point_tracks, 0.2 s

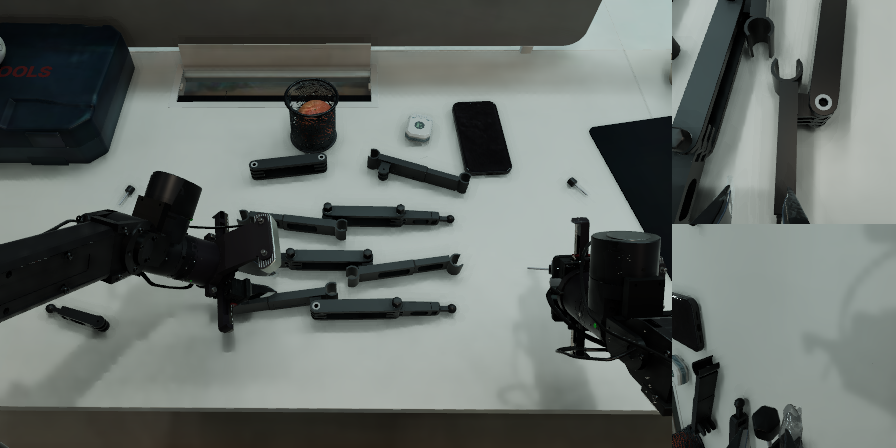R 293 64 697, 4 -19 98, 5 98 19, 12. L -97 82 734, 68 29 67, 14 85 -51, 25. Camera 724, -1 -52 -85
0: (594.6, 302.1, 0.579)
1: (555.2, 260.1, 0.694)
2: (554.5, 283.4, 0.700)
10: (193.7, 261.6, 0.653)
11: (268.6, 296.4, 0.722)
12: (266.2, 267.7, 0.745)

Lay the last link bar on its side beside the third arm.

0: (548.2, 322.3, 0.572)
1: (504.5, 273.3, 0.683)
2: (510.9, 285.1, 0.689)
10: (189.0, 217.5, 0.658)
11: (265.5, 258.1, 0.722)
12: (263.5, 227.8, 0.748)
